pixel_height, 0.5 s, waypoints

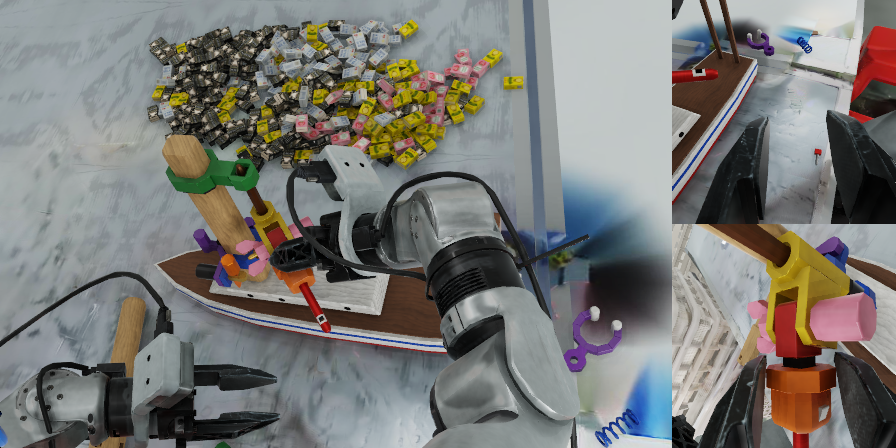R -162 553 354, -81 51 27, 58 71 40, 36. L -183 558 213, 93 36 11, 12 0 -99, 29. Camera 717, -17 81 56, 98 21 0

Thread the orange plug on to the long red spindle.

R293255165499500501464 L266399159500500500501
